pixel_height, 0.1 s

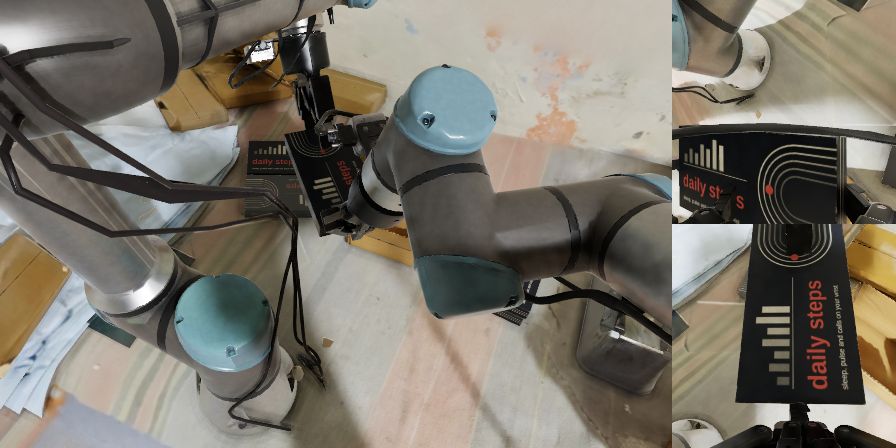R 28 474 427, -19 90 39, 94 6 32, 1. L -25 452 595, 17 86 -47, -28 50 82, 88. Camera 702, 0 73 68, 100 0 0

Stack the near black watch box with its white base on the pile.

R350233229507521502499 L334146251499520500499
